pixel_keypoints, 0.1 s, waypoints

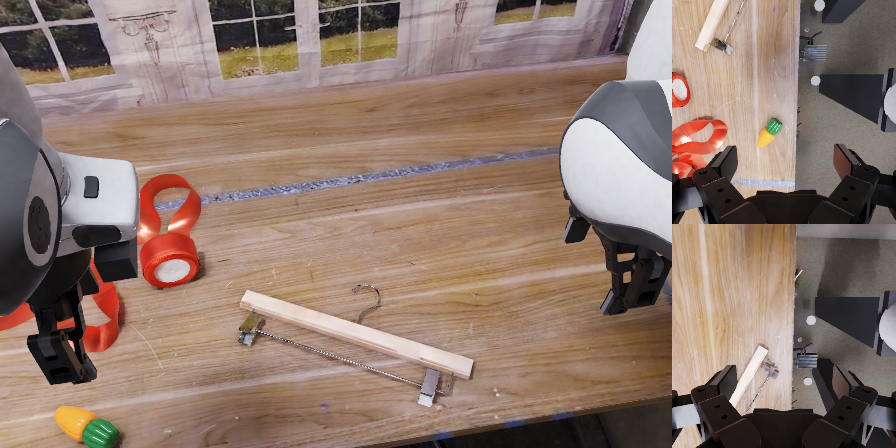R 263 48 677, 0 65 76, 18 75 -64, 85. L -233 98 612, 0 62 78, 20 77 -61, 85. Camera 860, 0 -63 -78

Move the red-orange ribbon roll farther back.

L220519563
